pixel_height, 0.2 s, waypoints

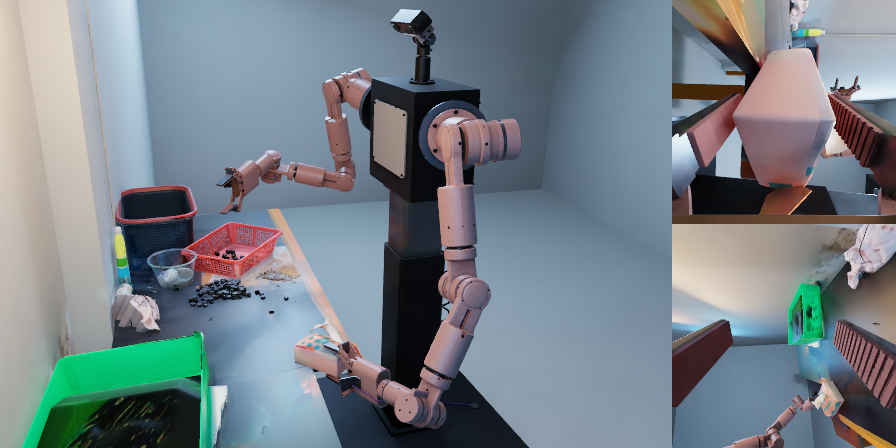R -335 562 1743, -38 16 -91, 4 99 16, 81. L -18 826 1309, -65 10 76, -6 -100 7, 71. Base. Camera 852, 0 34 94, 100 0 0

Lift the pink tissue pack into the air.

R221200290500500500500 L328359028499501500457 B500500500
